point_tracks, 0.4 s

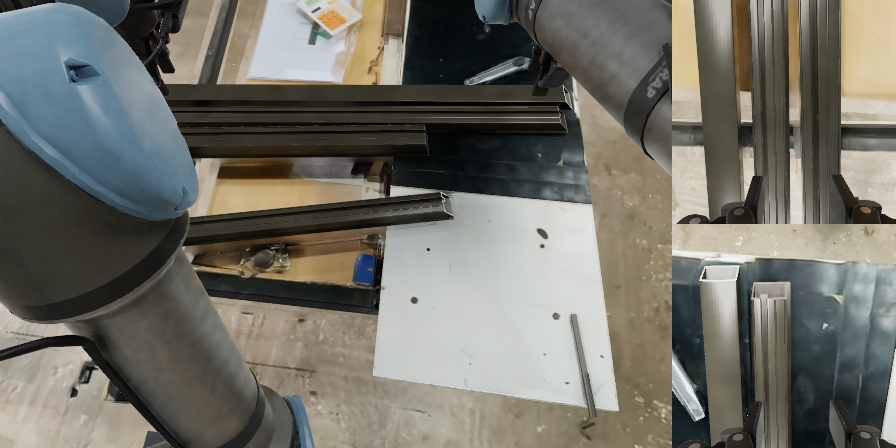R 328 -237 768, 6 45 89, -5 89 -45, 48. L -296 -250 813, 7 45 89, -5 89 -45, 47. Camera 806, -6 -45 -89
0: (565.5, 15.6, 0.661)
1: (534.9, 62.6, 0.783)
2: (540.9, 94.0, 0.753)
10: (132.7, 21.0, 0.706)
11: (159.8, 93.9, 0.798)
12: (168.1, 64.5, 0.828)

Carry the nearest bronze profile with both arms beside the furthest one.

0: (571.1, 13.7, 0.641)
1: (538.8, 62.1, 0.763)
2: (545.1, 94.6, 0.733)
10: (126.2, 19.8, 0.688)
11: (154.7, 94.6, 0.780)
12: (163.4, 64.4, 0.810)
